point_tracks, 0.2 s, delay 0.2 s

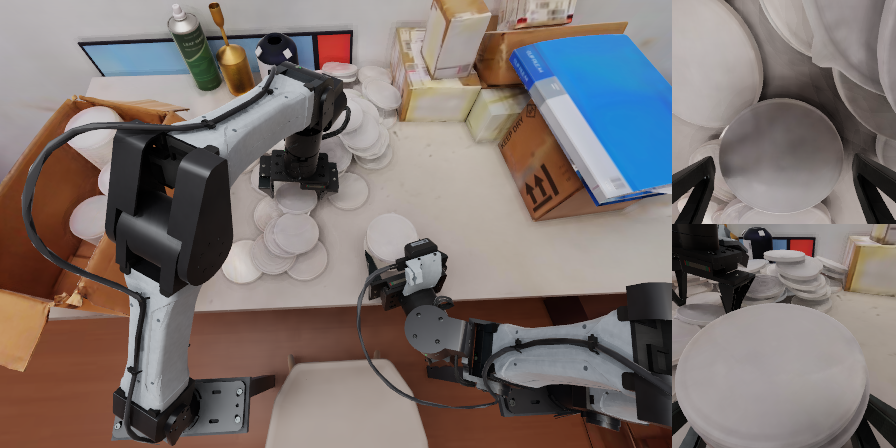R 100 47 557, -30 -74 60, 95 -28 13, 88. L -78 -63 635, -17 46 87, 98 3 18, 97. Camera 590, 1 -40 -92
0: (424.4, 312.0, 0.485)
1: (363.8, 259.5, 0.550)
2: (420.1, 241.5, 0.564)
10: (301.7, 153.5, 0.531)
11: (325.9, 194.0, 0.645)
12: (267.7, 191.2, 0.625)

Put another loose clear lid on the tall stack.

0: (424.4, 312.0, 0.485)
1: (367.0, 258.5, 0.550)
2: (417.1, 242.5, 0.563)
10: (302.2, 155.0, 0.538)
11: (326.0, 195.7, 0.652)
12: (267.8, 192.7, 0.630)
